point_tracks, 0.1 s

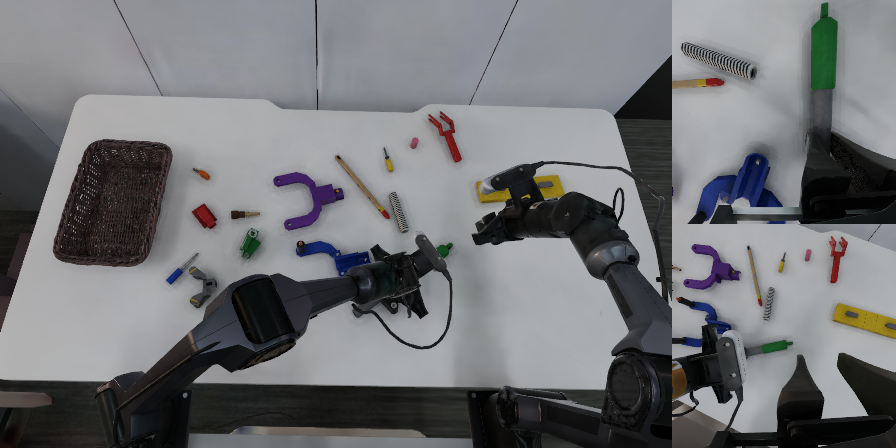R 294 -5 811, -21 2 98, 91 -37 20, 45. L 134 124 919, 15 18 97, 57 79 -23, 21. Camera 903, 3 -41 -91
0: (535.3, 219.3, 0.693)
1: (478.5, 227.9, 0.804)
2: (507.5, 215.0, 0.817)
10: (398.7, 279.3, 0.802)
11: (405.0, 290.3, 0.914)
12: (393.5, 274.5, 0.923)

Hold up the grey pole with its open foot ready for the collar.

0: (535.4, 219.2, 0.693)
1: (478.4, 228.0, 0.804)
2: (507.8, 214.8, 0.817)
10: (398.8, 278.8, 0.799)
11: (402.2, 285.8, 0.914)
12: (396.5, 278.0, 0.918)
